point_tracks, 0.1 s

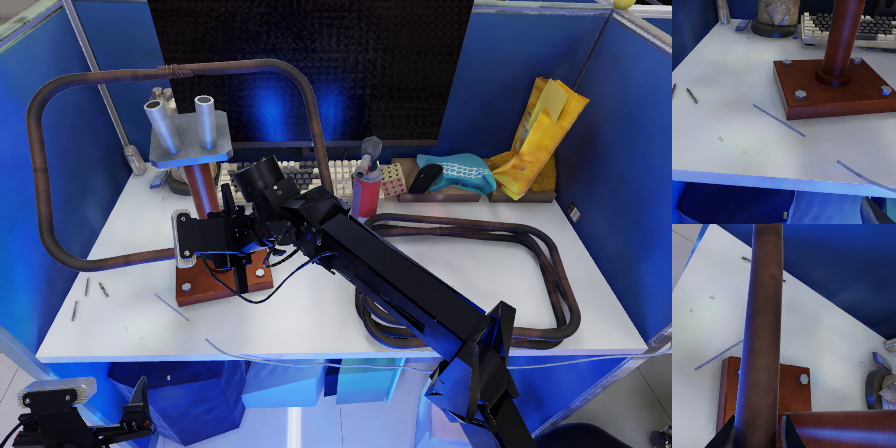R -215 39 633, -81 24 53, -19 -97 15, 19. L -329 235 566, -7 -52 85, 100 -7 4, 88. Camera 719, 4 -70 -72
0: (255.7, 231.3, 0.569)
1: (205.1, 259.9, 0.630)
2: (201.8, 236.1, 0.636)
10: (66.1, 474.3, 0.463)
11: (147.1, 383.2, 0.568)
12: (71.3, 389.4, 0.564)

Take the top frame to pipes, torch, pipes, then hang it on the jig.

0: (254.6, 233.9, 0.602)
1: (205.2, 252.1, 0.665)
2: (203.6, 240.5, 0.667)
10: (66.0, 474.3, 0.463)
11: (147.1, 383.2, 0.568)
12: (71.2, 389.3, 0.564)
